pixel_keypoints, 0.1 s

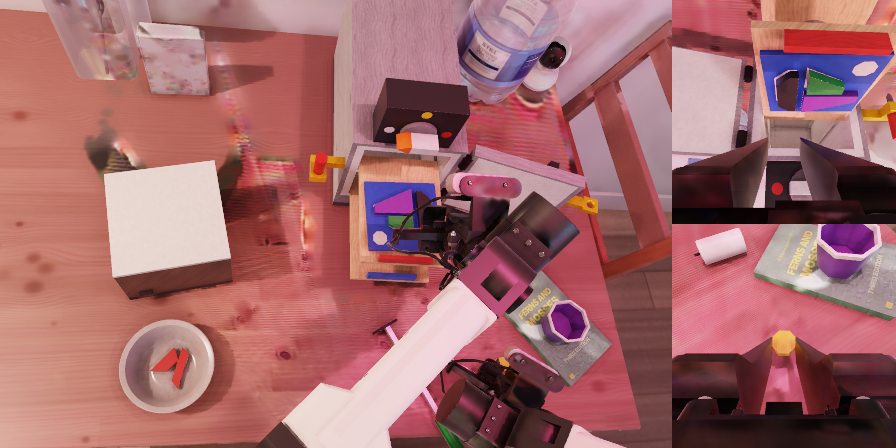R 250 218 822, 24 -27 93, 86 51 -8, 19. L 143 -13 723, -13 -37 92, -99 -2 -14, 26. Camera 847, 15 -39 -91

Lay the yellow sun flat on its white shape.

R668786500655707500674724500 L639542491591487493621487492
